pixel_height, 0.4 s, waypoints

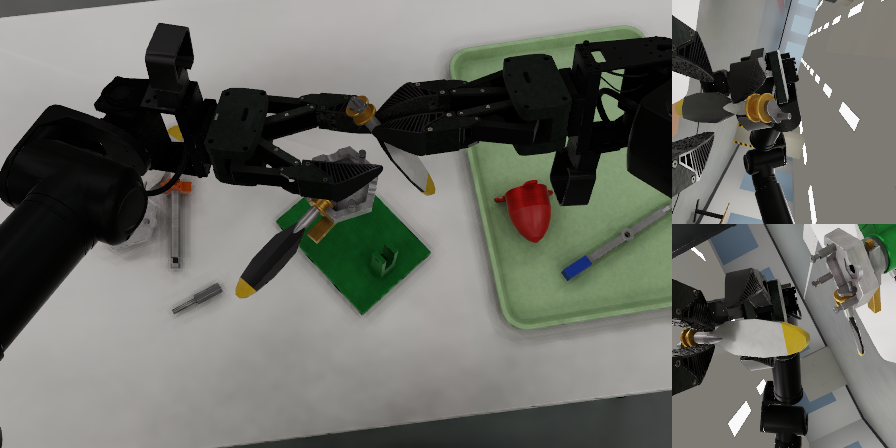R 43 762 324, -99 2 -13, 11 -46 -88, 12. L 44 799 312, 98 -14 -16, -19 -28 -94, 48. Camera 1082, 0 96 29, 100 0 0

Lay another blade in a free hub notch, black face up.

R383123320500500500488 L394153284500501501498
